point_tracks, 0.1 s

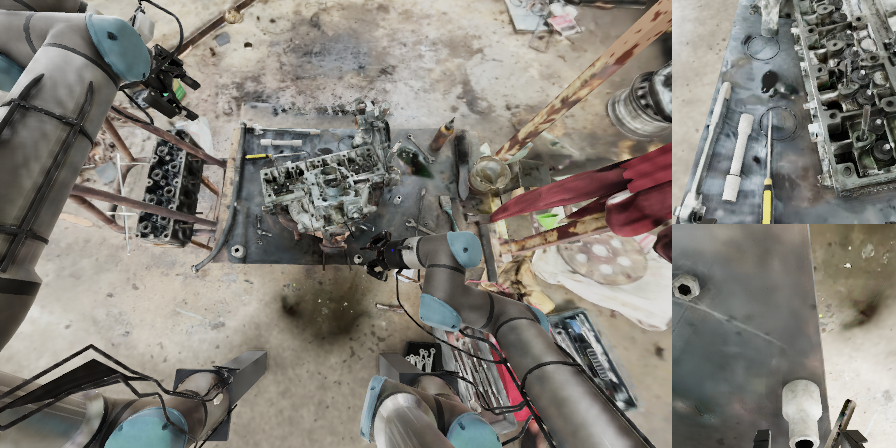R 83 98 743, -58 16 80, -16 94 -30, 40. L -332 -290 599, 46 22 86, 12 95 -30, 87. Camera 792, 2 -31 -95
0: (394.8, 254.5, 0.647)
1: (365.1, 247.2, 0.752)
2: (362.5, 267.1, 0.733)
10: (140.5, 65.0, 0.495)
11: (196.2, 121.7, 0.582)
12: (198.5, 85.8, 0.615)

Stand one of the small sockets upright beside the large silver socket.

0: (390.3, 255.6, 0.667)
1: (362.0, 248.3, 0.772)
2: (359.4, 267.8, 0.754)
10: (140.5, 65.2, 0.496)
11: (196.3, 121.7, 0.583)
12: (198.5, 85.7, 0.615)
